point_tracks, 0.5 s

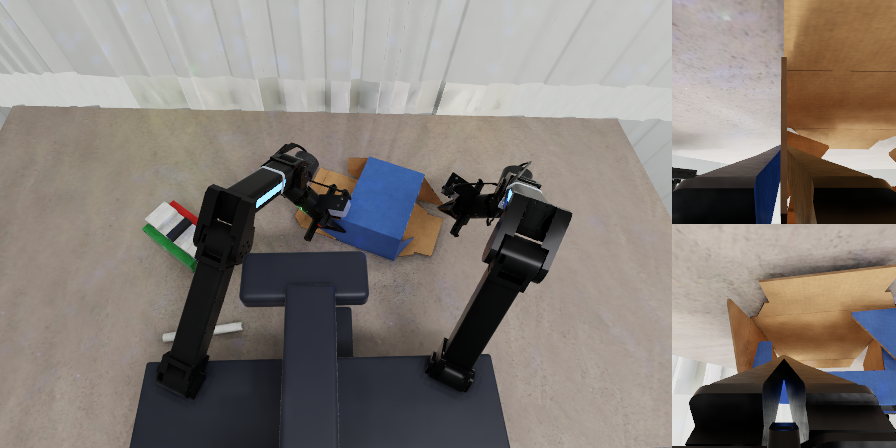R 274 -39 1003, -60 1 80, -53 74 -41, 0. L 15 14 997, 69 58 43, 38 -80 47, 2. Camera 945, 1 -49 -87
0: (484.8, 206.8, 0.908)
1: (444.0, 206.0, 1.007)
2: (440.8, 211.6, 0.999)
10: (308.0, 200.8, 0.946)
11: (343.5, 225.8, 1.003)
12: (340.3, 232.9, 0.992)

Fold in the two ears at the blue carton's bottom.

0: (486.9, 185.7, 0.930)
1: (450.0, 188.1, 1.036)
2: (446.2, 193.0, 1.028)
10: (308.7, 201.9, 0.948)
11: (343.9, 227.5, 1.004)
12: (340.9, 233.9, 0.994)
